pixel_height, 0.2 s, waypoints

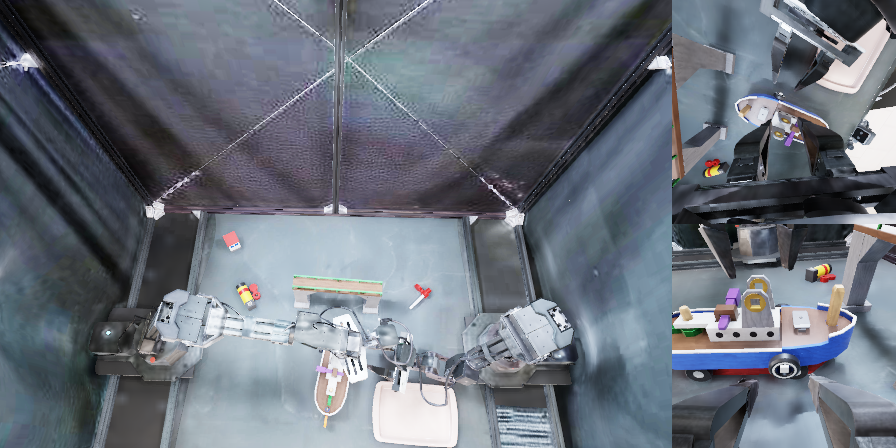R 109 1190 187, -90 37 21, 23 1 97, 40. L 53 1107 183, 17 98 4, 27 0 -96, 39. Camera 1251, 1 90 44, 100 -1 0

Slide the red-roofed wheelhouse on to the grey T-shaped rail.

R371357060500499500499 L351353144500499501499
